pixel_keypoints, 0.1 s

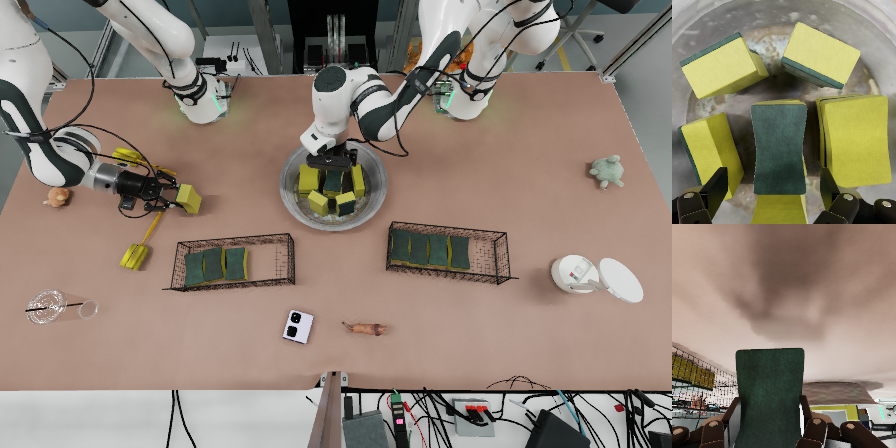R -513 -86 937, 86 26 44, 11 -93 34, 51. L -6 -184 920, 1 34 94, -99 -13 6, 78. Camera 931, -1 -34 -94

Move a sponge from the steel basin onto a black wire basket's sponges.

R311460379356476440355464426 L496386504485416503511421503
